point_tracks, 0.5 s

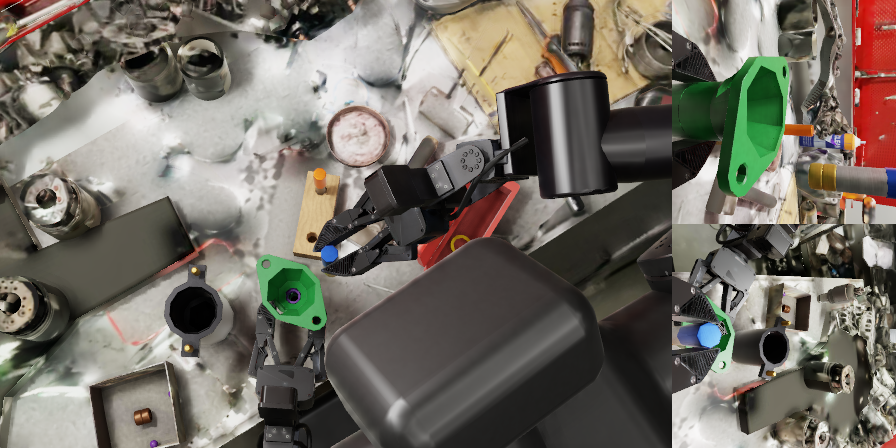R -7 41 983, -70 43 57, -36 -90 24, 23. L -62 107 1157, 6 -89 45, 100 6 -2, 50. Camera 1203, 0 -22 -98
0: (402.2, 214.5, 0.914)
1: (336.6, 272.0, 0.978)
2: (324.4, 240.9, 0.988)
10: (287.1, 376.5, 1.103)
11: (317.9, 298.2, 1.156)
12: (270.6, 295.4, 1.158)

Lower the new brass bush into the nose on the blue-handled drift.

0: (360.9, 243.9, 0.922)
1: (292.4, 285.9, 0.989)
2: (287.6, 271.0, 0.993)
10: (286.9, 376.6, 1.103)
11: (303.2, 297.4, 1.157)
12: (284.9, 296.3, 1.157)
